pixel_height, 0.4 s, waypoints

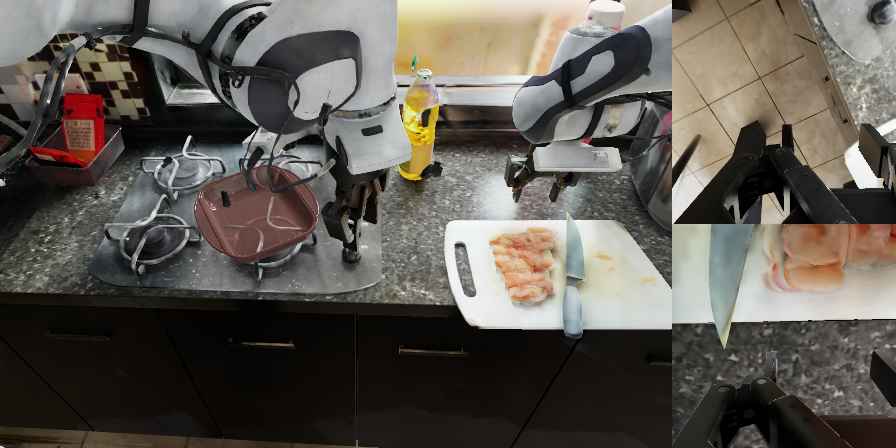R 382 660 716, 0 100 0, -100 0 3, 70. L 19 465 449, 4 100 2, 50 -4 87, 52. Camera 713, -2 71 70, 100 3 0

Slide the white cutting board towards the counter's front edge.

R530206027500500500499 L377234241498512503499
